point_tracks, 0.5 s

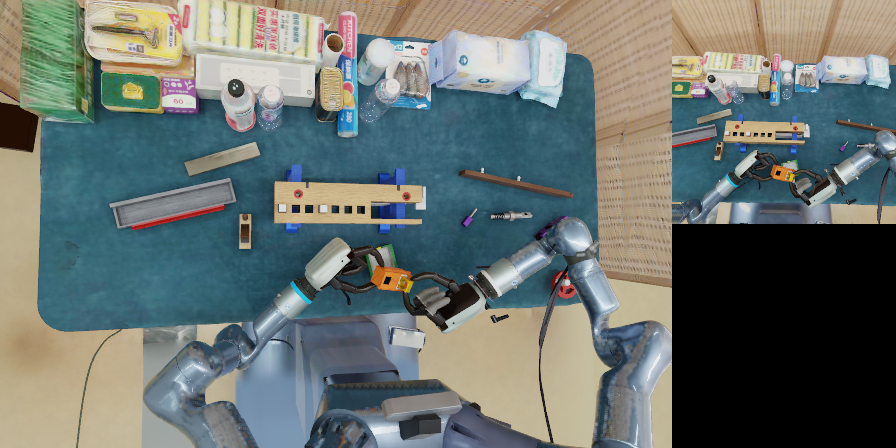R 147 123 790, -82 -46 34, -42 89 18, 24, tips -17 98 114, -35 117 140, -40 78 98, -55 78 85, -68 79 71. L 83 103 792, 95 30 5, 31 -94 -17, 35, tips -6 96 120, 12 124 147, 17 79 86, 33 80 75, 51 81 70. Camera 948, 20 -4 -98
0: (465.0, 317.9, 0.750)
1: (414.2, 276.1, 0.786)
2: (404.2, 294.8, 0.794)
3: (-0.017, 0.098, 0.114)
4: (-0.035, 0.117, 0.140)
5: (-0.040, 0.078, 0.098)
6: (-0.055, 0.078, 0.085)
7: (-0.068, 0.079, 0.071)
10: (320.3, 257.3, 0.786)
11: (381.8, 262.4, 0.787)
12: (372.9, 287.6, 0.797)
13: (-0.006, 0.096, 0.120)
14: (0.012, 0.124, 0.147)
15: (0.017, 0.079, 0.086)
16: (0.033, 0.080, 0.075)
17: (0.051, 0.081, 0.070)

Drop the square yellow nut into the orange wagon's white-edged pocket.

0: (464.4, 317.1, 0.751)
1: (415.1, 272.8, 0.787)
2: (402.4, 296.8, 0.796)
3: (-0.017, 0.097, 0.116)
4: (-0.036, 0.119, 0.140)
10: (320.8, 257.4, 0.786)
11: (379.4, 270.8, 0.790)
12: (376.2, 279.9, 0.793)
13: (-0.005, 0.096, 0.120)
14: (0.012, 0.123, 0.147)
